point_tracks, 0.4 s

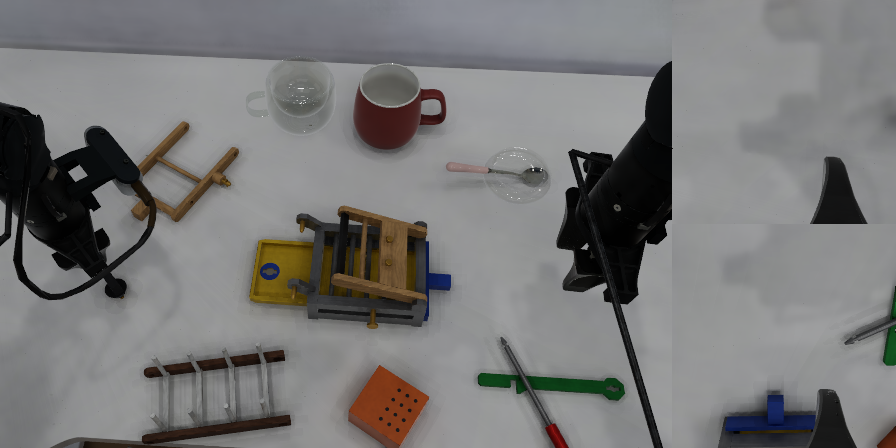R 232 37 614, -10 53 84, -8 84 -54, 40. L -282 24 713, -1 43 90, 65 69 -32, 41. Camera 694, 0 -54 -84
0: (638.4, 191.6, 0.514)
1: (572.1, 236.4, 0.631)
2: (579.4, 290.2, 0.598)
10: (41.4, 194.7, 0.604)
11: (98.8, 264.8, 0.703)
12: (70.7, 226.5, 0.722)

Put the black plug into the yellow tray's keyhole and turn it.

0: (638.3, 191.8, 0.514)
1: (572.0, 236.2, 0.631)
2: (579.4, 290.7, 0.598)
10: (56.5, 199.8, 0.602)
11: (111.2, 278.2, 0.693)
12: (83.4, 240.4, 0.717)
